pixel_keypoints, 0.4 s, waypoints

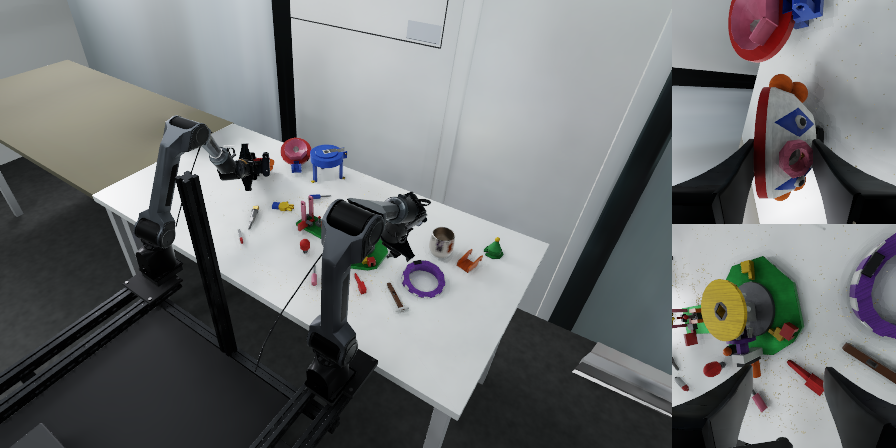R 127 56 1216, -19 42 89, 61 76 -23, 59. L -300 -214 1640, 13 -21 97, 6 98 20, 46. Camera 948, 1 -77 -63

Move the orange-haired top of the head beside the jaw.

R561503500 L406419502418425501417403502
